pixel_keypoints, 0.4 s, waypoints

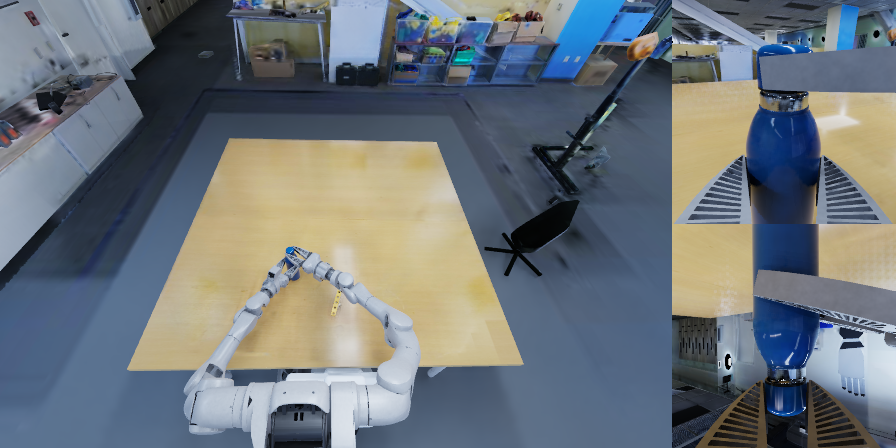R -228 140 1385, -82 -39 42, -57 62 -54, 43. L -233 200 1462, 37 -50 79, 92 31 -24, 73. Camera 1401, 2 -64 -77

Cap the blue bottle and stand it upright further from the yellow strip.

R474559508458539505452549511 L445578500462559502450553498
